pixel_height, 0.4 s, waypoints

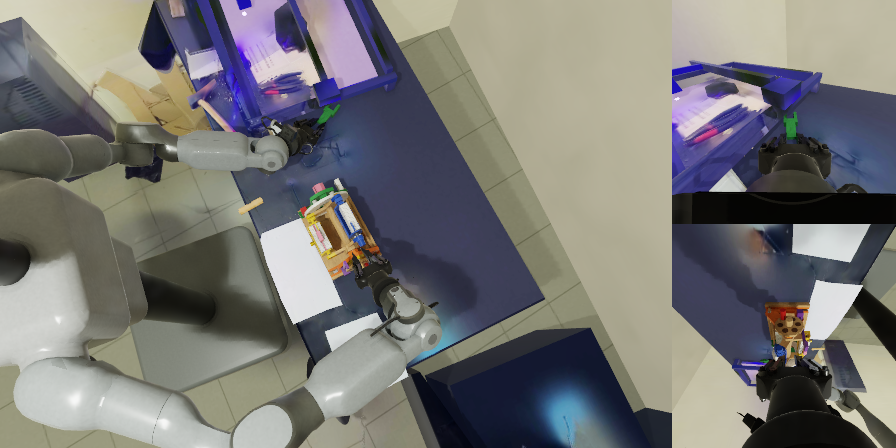R 59 1118 213, -32 70 63, -88 2 -47, 24. L -44 1330 689, 47 57 68, 81 2 -58, 24. Camera 1344, 0 97 25, 100 0 0

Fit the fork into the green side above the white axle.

R358253226500500500499 L321124018500500500476
